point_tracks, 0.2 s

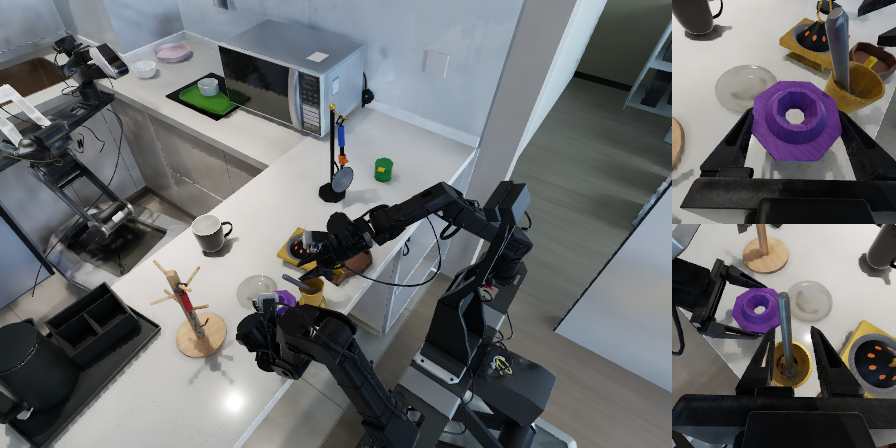R -87 122 1048, -82 47 33, -14 -72 68, 37. L -146 213 1054, -2 -44 90, 100 -9 -2, 85. Camera 996, 1 -69 -73
0: (340.9, 250.8, 1.009)
1: (303.2, 280.5, 1.029)
2: (301.4, 262.8, 1.067)
10: (273.9, 338.4, 0.946)
11: (299.5, 304.6, 1.053)
12: (259.1, 308.0, 1.055)

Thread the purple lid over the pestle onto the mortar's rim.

0: (341.3, 250.3, 1.009)
1: (303.8, 280.4, 1.029)
2: (301.9, 262.4, 1.068)
10: (273.9, 338.5, 0.946)
11: (291.7, 305.4, 1.053)
12: (266.8, 307.5, 1.054)
